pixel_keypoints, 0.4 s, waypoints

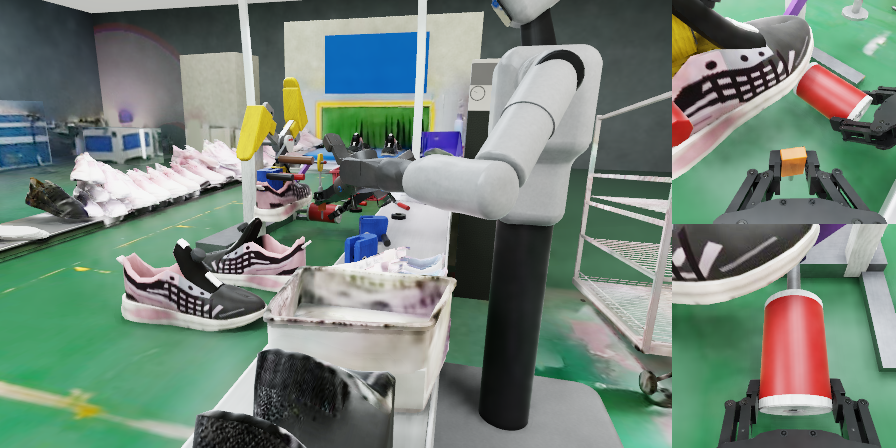R 0 -31 1323, -77 49 41, 33 -24 91, 56. L -35 -60 1179, -38 20 90, 91 -10 41, 20. Camera 328, 1 -97 -25

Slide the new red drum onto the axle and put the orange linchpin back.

R519452510486484524490480495 L505448500491465496483466503
